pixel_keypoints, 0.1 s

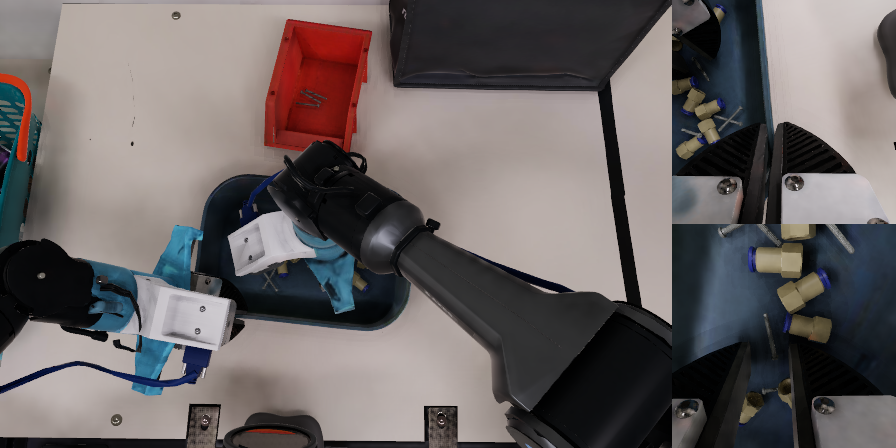R -9 41 689, 2 30 95, -26 -92 29, 24. L -116 102 621, 53 24 81, -23 96 -14, 4. Camera 691, 0 -28 -96

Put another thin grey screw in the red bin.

R491509516497571515489527513 L311615500395649501400623500
